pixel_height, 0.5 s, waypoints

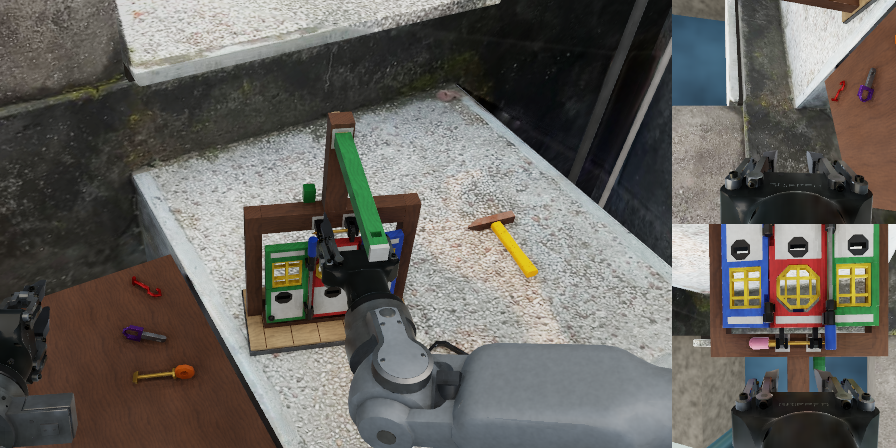R 53 635 672, -18 11 98, -98 0 -18, 43. L -306 684 556, -6 34 94, 2 94 -34, 36. Camera 869, 5 69 72, 100 -7 0

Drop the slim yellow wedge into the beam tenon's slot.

R400260197464528543486 L044298185500500500499
